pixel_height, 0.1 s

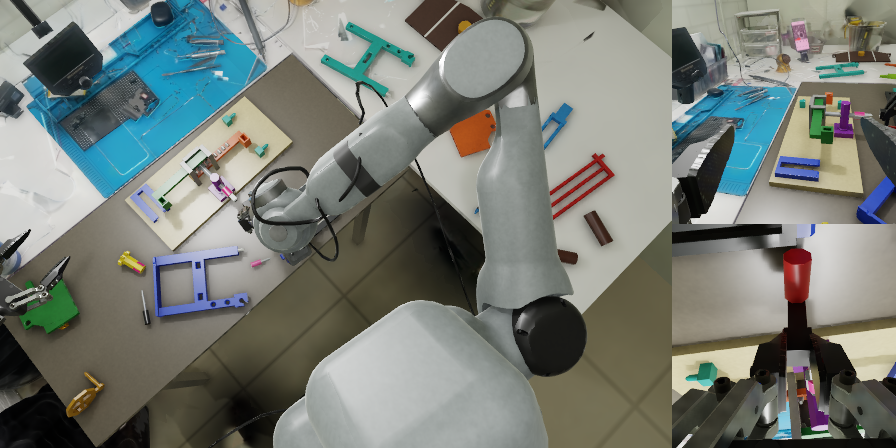R -173 1016 314, -37 86 35, -78 -8 -63, 17. L -480 860 198, 53 17 83, 85 0 -53, 79. Camera 1074, 0 96 26, 100 0 0

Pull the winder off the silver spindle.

R253201059491512503483 L048245213500500500501
